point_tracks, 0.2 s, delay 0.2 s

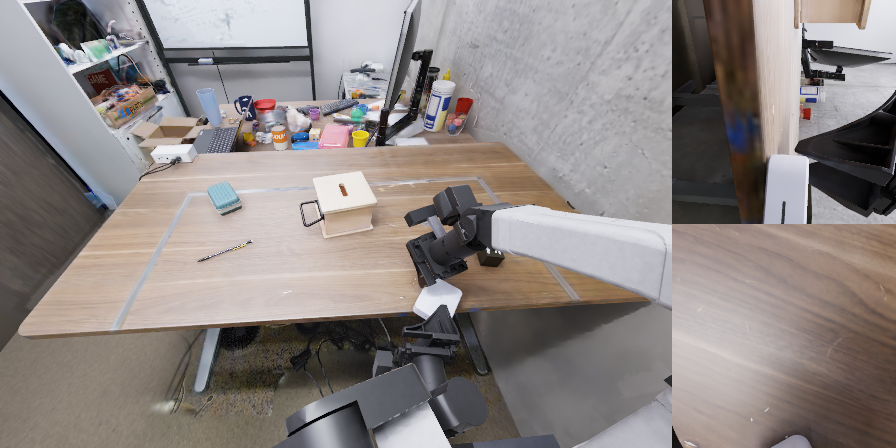R 225 134 577, -14 40 90, 92 -29 27, 50. L 224 205 527, 10 -65 76, -1 -76 -65, 72. Camera 542, -1 -69 -73
0: (462.4, 269.0, 0.468)
1: (419.3, 286.2, 0.567)
2: (443.3, 275.8, 0.586)
10: (455.1, 382.5, 0.436)
11: (446.0, 307.7, 0.497)
12: (434.6, 329.3, 0.557)

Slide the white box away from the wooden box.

0: (461.3, 268.5, 0.470)
1: (418.2, 285.2, 0.570)
2: (442.4, 274.8, 0.588)
10: (454.8, 379.2, 0.441)
11: (447.1, 305.3, 0.501)
12: (435.0, 327.3, 0.562)
